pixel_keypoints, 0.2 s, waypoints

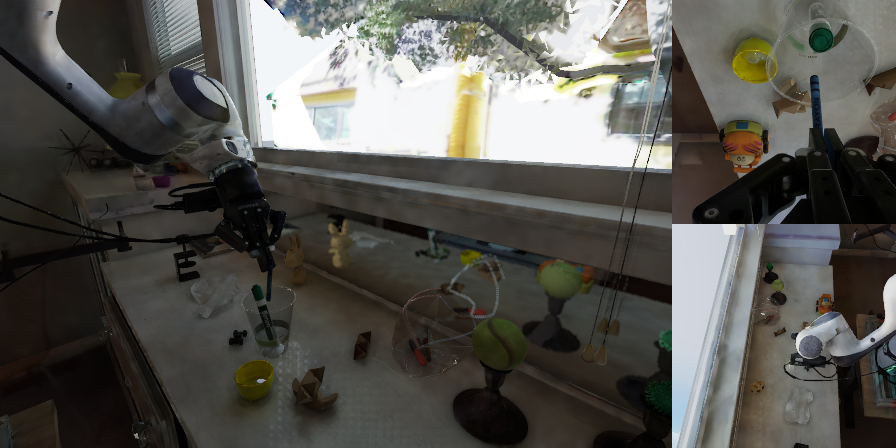R -117 66 548, 38 91 -19, 76 -19 62, 6. Camera 396, -2 -96 -28

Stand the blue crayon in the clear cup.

R412507523431604530441598523
